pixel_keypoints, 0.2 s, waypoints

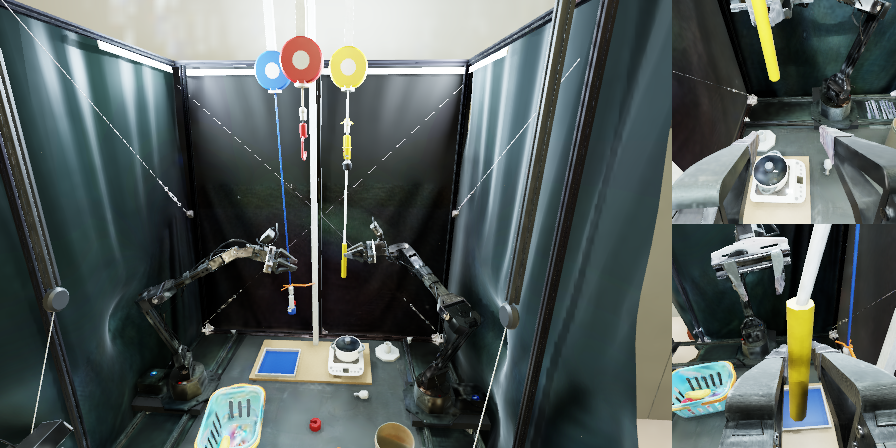R 40 115 1252, -100 3 6, 5 -25 97, 18. L -158 154 1226, 96 21 17, 9 36 -93, 48. Camera 1026, 1 -96 -28

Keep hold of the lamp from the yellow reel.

R538556512507560515507558501 L427544495459557494459542502
